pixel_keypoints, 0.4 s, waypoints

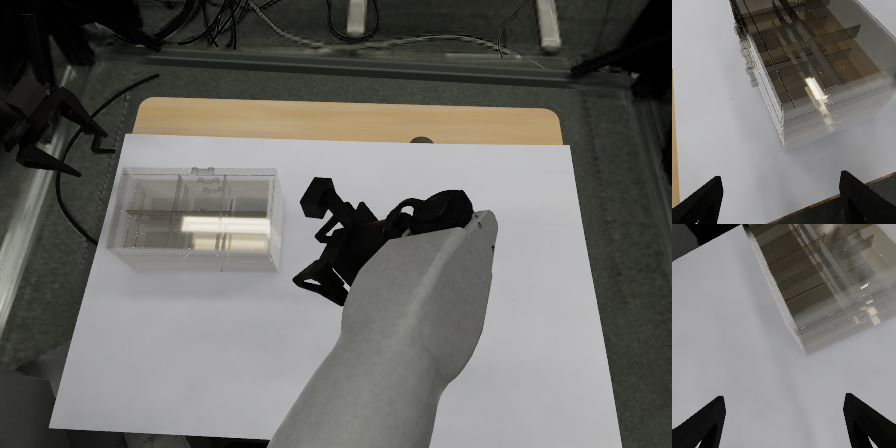R -31 47 636, -73 19 66, 37 -71 60, 73. L -379 -110 722, 76 50 41, -37 86 -35, 72. Camera 726, -2 -40 -92

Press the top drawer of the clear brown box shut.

R548531500464591502489517498 L169324500236429501268360499
